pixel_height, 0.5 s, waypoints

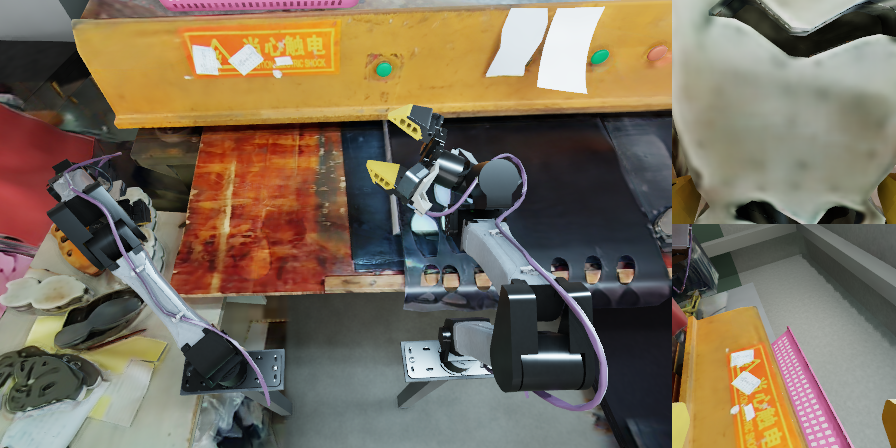R 68 480 441, -92 -24 32, 30 -94 16, 93. L -587 877 529, -3 98 18, 96 -2 26, 86. Camera 970, -2 86 51, 100 2 0

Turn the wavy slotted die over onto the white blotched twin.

R383143491500500500500 L129228074498496501459
